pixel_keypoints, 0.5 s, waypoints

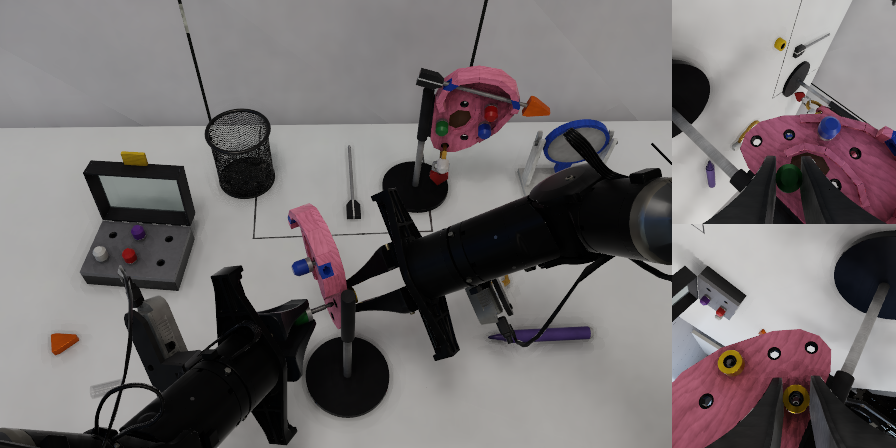R 20 70 570, -78 35 51, 35 93 -10, 16. L -39 92 549, 44 -33 83, -27 -94 -23, 15. Camera 623, -1 -62 -78

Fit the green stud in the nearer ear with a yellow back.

R624549497514592498522619500 L385747501457628505463656498
